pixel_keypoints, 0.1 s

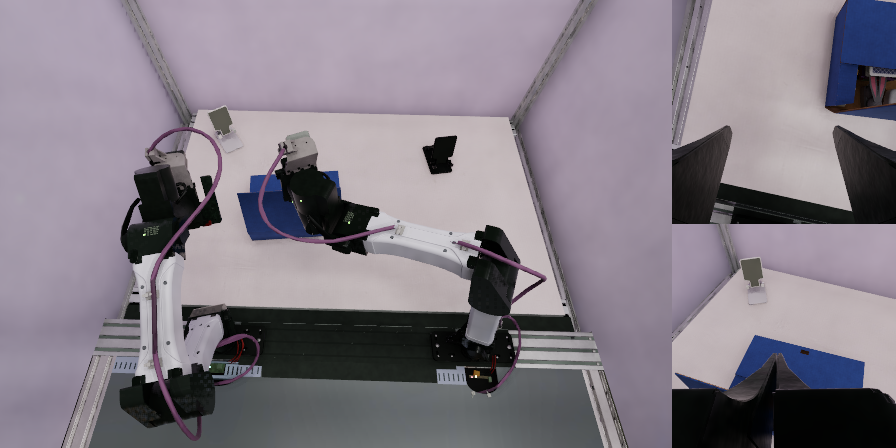R -104 -125 786, -39 -76 52, 92 -33 22, 0. L -320 -30 819, -15 -35 92, 98 -17 9, 83. Camera 930, 0 -49 -87

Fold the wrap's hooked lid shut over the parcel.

R469477508446419511455416512 L347509500384474500334486500
